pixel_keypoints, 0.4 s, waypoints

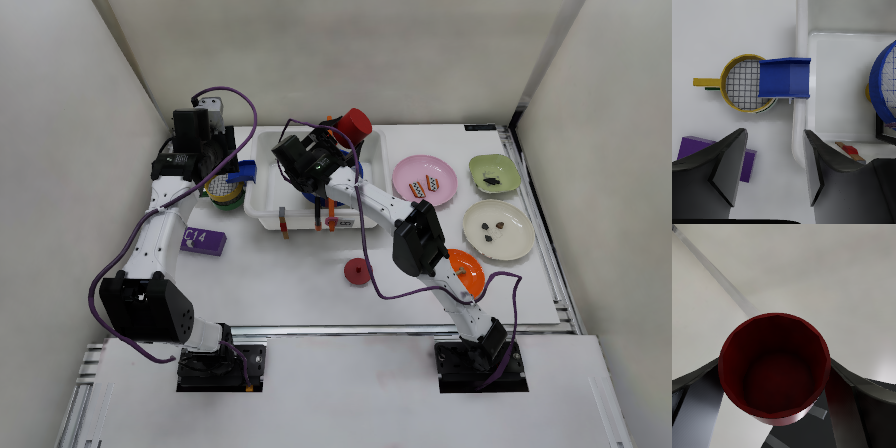R 30 -226 952, 46 -63 63, -68 -70 -21, 74. L -266 -149 899, -3 -36 93, 100 -6 1, 46. Camera 959, 0 -52 -85

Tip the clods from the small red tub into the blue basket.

R489402503519377498505353508 L373423500404404500373407500
